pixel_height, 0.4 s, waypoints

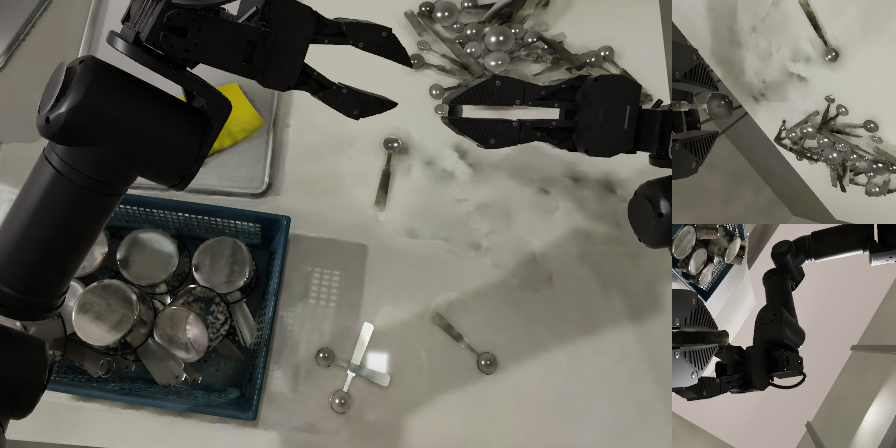R 121 520 298, -99 -11 -3, 3 -53 84, 12. L 58 547 351, 82 57 7, 34 -57 75, 38. Camera 782, 0 95 33, 100 0 0

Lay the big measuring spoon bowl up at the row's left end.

R454095274500503511488 L396080239492494492499
